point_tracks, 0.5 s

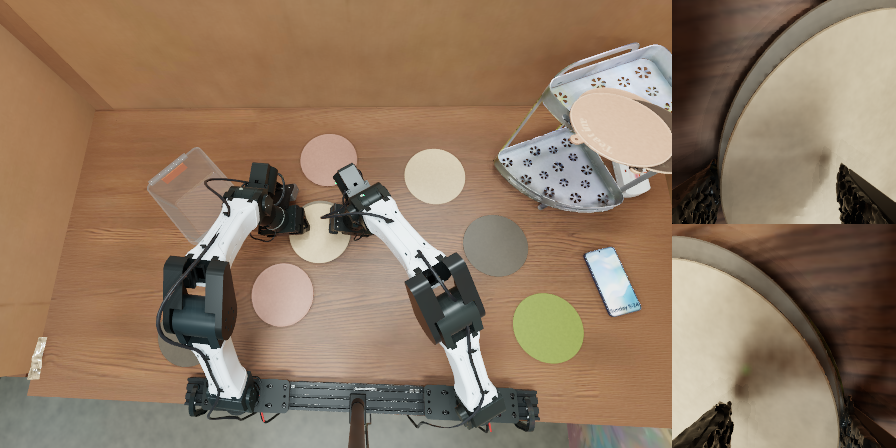R 19 10 957, -28 24 93, 96 12 26, 51. L -100 12 964, 41 24 88, 91 -10 -40, 55. Camera 945, -6 -27 -96
0: (358.8, 215.7, 0.846)
1: (329.9, 226.4, 0.948)
2: (356.3, 229.5, 0.966)
10: (271.0, 216.7, 0.858)
11: (310.0, 227.3, 0.949)
12: (284.9, 229.9, 0.979)

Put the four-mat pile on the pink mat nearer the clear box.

0: (353.3, 216.5, 0.816)
1: (321.3, 228.4, 0.913)
2: (348.0, 231.2, 0.936)
10: (273.3, 215.5, 0.830)
11: (316.4, 227.0, 0.912)
12: (291.9, 229.3, 0.948)
